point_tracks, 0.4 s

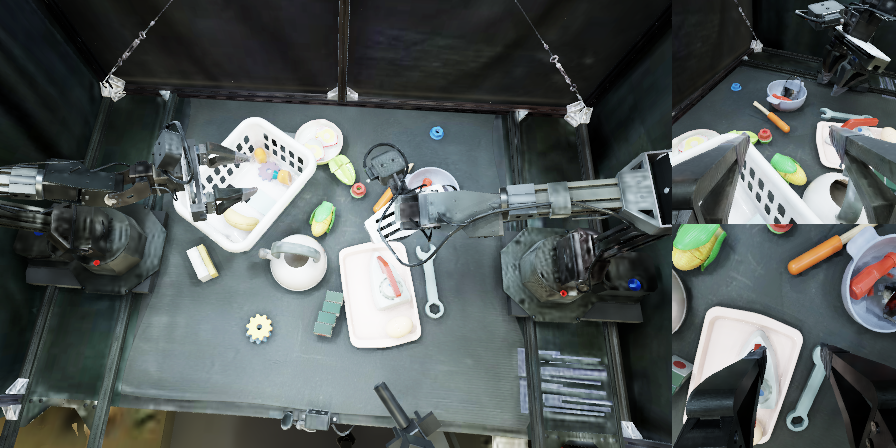R 115 -7 844, -10 4 99, 89 -44 11, 41. L -156 -88 772, 96 -15 23, 25 86 -44, 61. Camera 942, 0 -34 -94
0: (412.0, 216.6, 0.725)
1: (381.5, 227.3, 0.841)
2: (409.1, 213.4, 0.848)
10: (177.7, 183.7, 0.744)
11: (252.0, 193.7, 0.754)
12: (244.8, 156.6, 0.790)

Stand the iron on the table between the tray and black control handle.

0: (421.6, 244.2, 0.690)
1: (387.4, 250.1, 0.806)
2: (416.9, 237.7, 0.813)
